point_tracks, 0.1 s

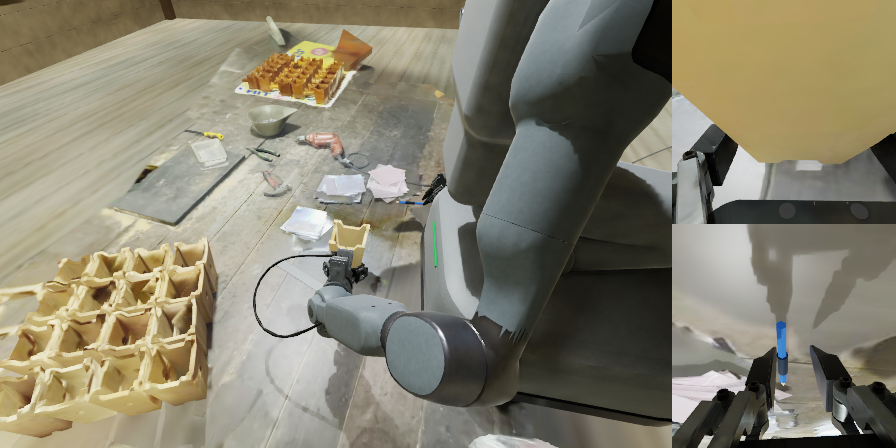R 347 -91 1205, -51 59 63, -7 70 -71, 29. L 37 116 954, 16 -23 96, 98 12 -13, 85. Camera 809, 0 -71 -70
0: (447.2, 179.8, 1.130)
1: (423.9, 196.8, 1.222)
2: (425.6, 204.8, 1.187)
10: (342.6, 276.7, 0.839)
11: (364.6, 263.8, 0.947)
12: (331.2, 259.3, 0.961)

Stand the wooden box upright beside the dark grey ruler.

0: (447.3, 179.5, 1.131)
1: (424.1, 196.4, 1.224)
2: (425.8, 204.6, 1.188)
10: (341.4, 277.0, 0.845)
11: (357.2, 263.5, 0.956)
12: (337.0, 260.5, 0.965)
